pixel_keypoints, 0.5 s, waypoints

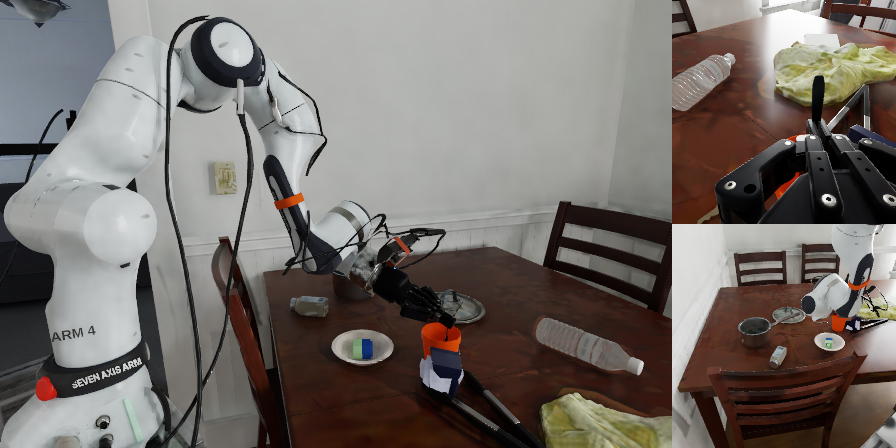R 227 195 758, 77 47 -44, -56 17 -81, 6. Camera 494, -3 -97 -23

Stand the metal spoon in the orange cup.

R562606514612648508609654515
